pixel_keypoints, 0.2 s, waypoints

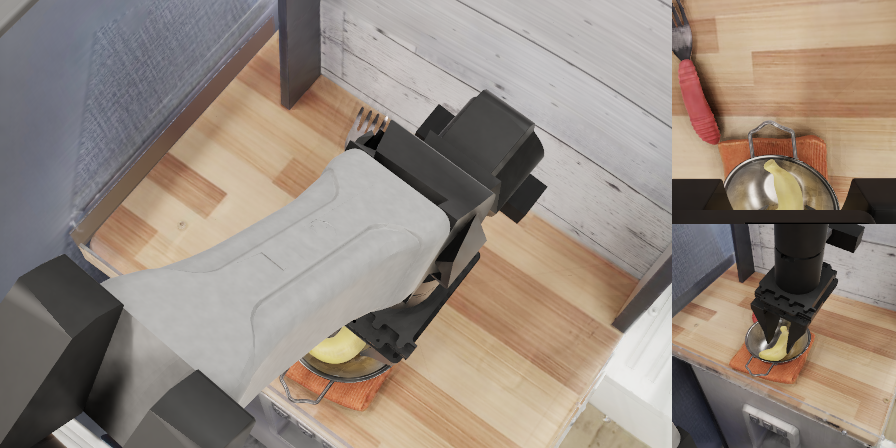R 10 82 747, -4 22 97, 78 62 -11, 30. Camera 763, 0 -39 -92

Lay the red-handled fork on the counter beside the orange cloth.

R530605456495600465553669464
